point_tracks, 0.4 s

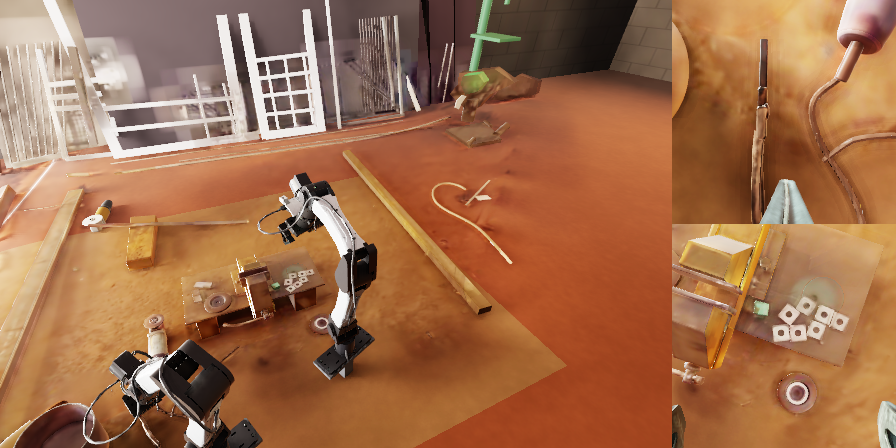R -129 36 1177, -34 51 79, 73 -39 56, 98. L -538 504 1003, -39 58 72, 64 -39 66, 0. Camera 1126, 0 -82 -58
0: (307.2, 215.5, 1.082)
1: (283.1, 242.1, 1.143)
2: (311.0, 227.6, 1.210)
10: (147.7, 390.7, 0.917)
11: (150.7, 398.2, 1.010)
12: (143.7, 403.3, 0.997)

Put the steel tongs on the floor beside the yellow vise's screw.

0: (307.2, 215.5, 1.082)
1: (283.1, 242.1, 1.143)
2: (310.9, 227.5, 1.210)
10: (140.0, 397.4, 0.923)
11: (155.5, 401.2, 1.029)
12: (132.1, 418.1, 0.987)
